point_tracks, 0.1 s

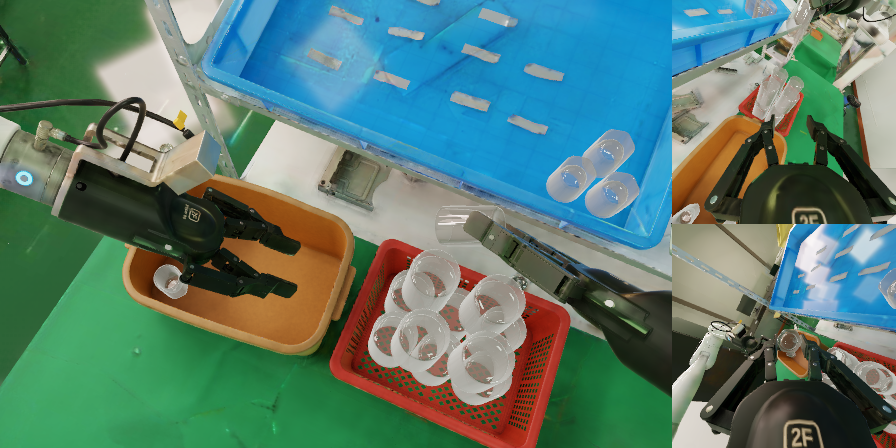R 145 4 543, -65 -50 57, 61 9 79, 39. L -52 49 629, 85 37 37, 0 70 -71, 56. Camera 886, 0 -38 -92
0: (602.5, 300.1, 0.475)
1: (474.3, 225.0, 0.520)
2: (499.2, 230.2, 0.566)
10: (186.4, 227.5, 0.585)
11: (286.6, 294.6, 0.602)
12: (290.8, 243.0, 0.656)

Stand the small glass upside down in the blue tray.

0: (617.3, 279.0, 0.464)
1: (496.4, 210.4, 0.534)
2: (506.5, 212.6, 0.548)
10: (181.9, 216.6, 0.588)
11: (272.9, 290.5, 0.620)
12: (280.2, 237.5, 0.668)
